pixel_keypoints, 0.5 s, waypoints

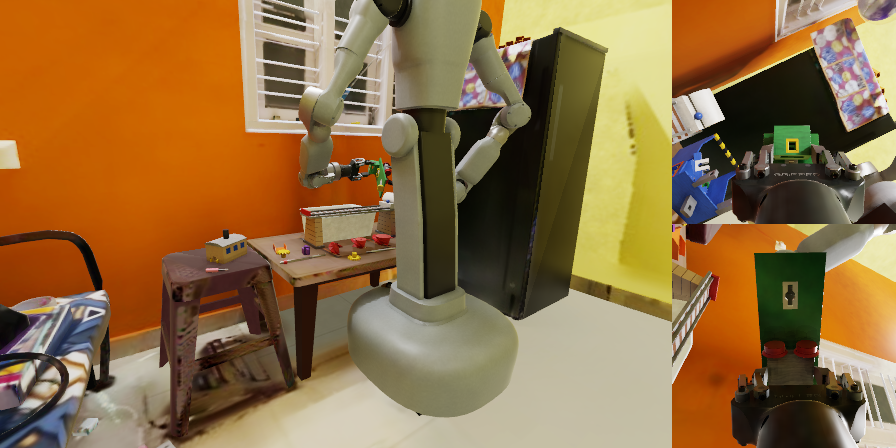R 215 -218 1351, -95 -30 12, 17 -79 -59, 60. L 158 -245 1371, 86 -18 49, 17 -79 -59, 48. Camera 450, 1 -97 -25

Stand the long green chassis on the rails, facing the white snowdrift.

R575436499547430491549419509 L513420500537413510535420491
